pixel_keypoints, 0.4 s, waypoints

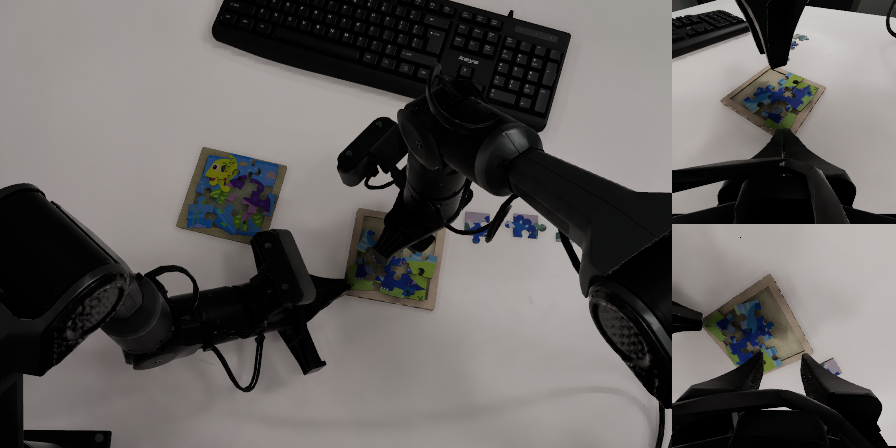R 98 4 845, 1 41 91, 67 -68 30, 40. L 2 73 860, 79 -14 60, 39 87 -31, 0. Camera 852, -1 -33 -94

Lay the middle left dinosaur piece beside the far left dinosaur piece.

R549443511536548506558490509 L411628501503609504496586504
